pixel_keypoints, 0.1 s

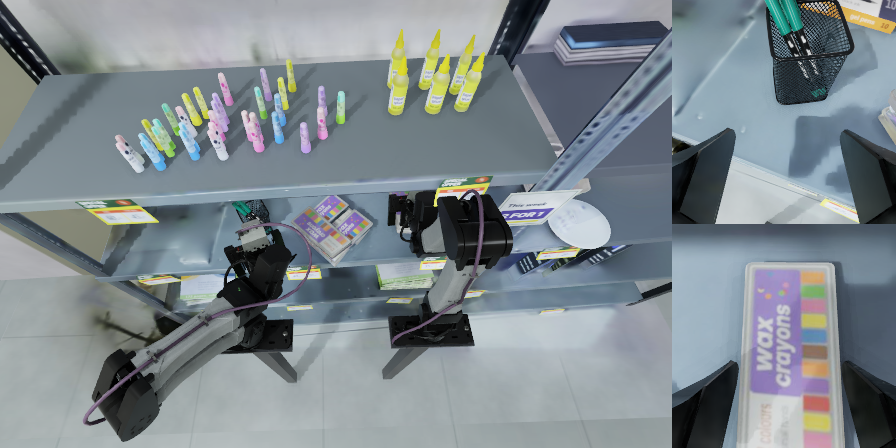R 219 -47 1031, -7 -53 84, 100 -7 4, 86. L -214 61 884, -38 -61 70, 92 -34 20, 86. Camera 880, -1 -52 -85

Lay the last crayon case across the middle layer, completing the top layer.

R579509498556479499582476498 L431582500441523501400545499
